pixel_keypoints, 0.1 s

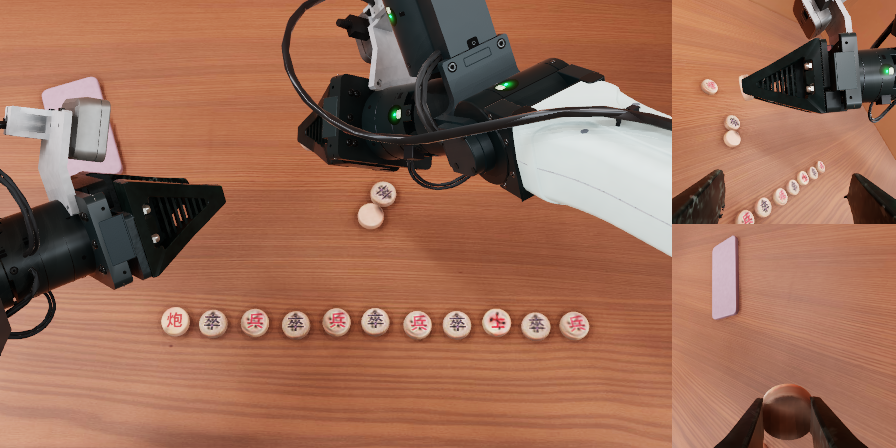R -14 -80 676, -63 -1 77, 77 4 63, 23. L -111 -23 577, 79 -35 50, 57 12 -82, 55. Camera 707, 0 -44 -90

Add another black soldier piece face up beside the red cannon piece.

R661439436510412395520428382 L240545512421538440401456454
